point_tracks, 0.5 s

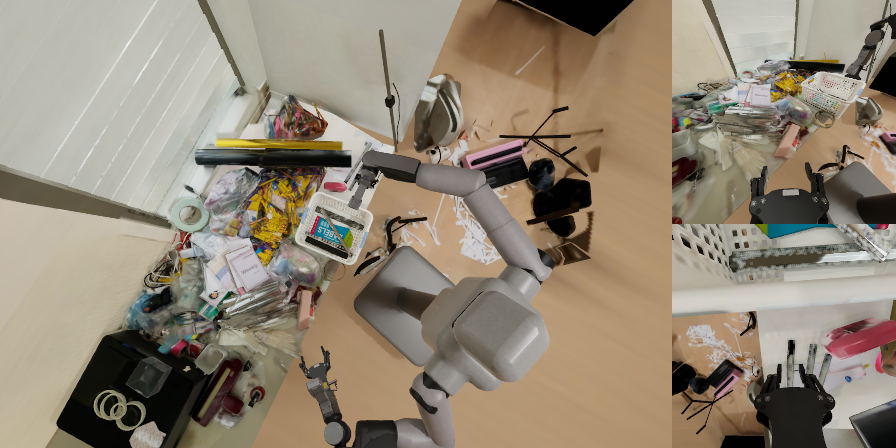R 116 -165 1417, -3 13 99, -89 -46 4, 31. L -82 464 1199, -33 -65 69, 91 -40 6, 70. Camera 1406, 0 -14 -99
0: (367.1, 176.9, 1.298)
1: (369.2, 187.4, 1.416)
2: (358.4, 181.9, 1.418)
10: (323.2, 388.1, 1.117)
11: (324.6, 349.5, 1.202)
12: (301.1, 360.4, 1.196)

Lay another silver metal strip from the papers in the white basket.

0: (363.8, 181.0, 1.311)
1: (366.7, 191.4, 1.428)
2: (356.3, 186.1, 1.432)
